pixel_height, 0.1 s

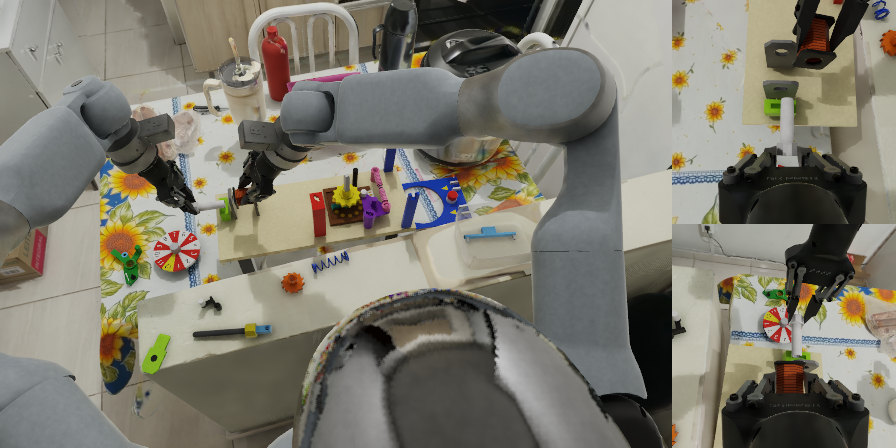R -194 745 531, -53 84 9, -20 -23 95, 32. L -305 794 537, 27 96 5, 20 -1 -98, 25. Camera 1019, 0 85 53, 100 0 0

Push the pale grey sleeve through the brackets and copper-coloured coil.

R235184280503501501468 L195203225500499500475
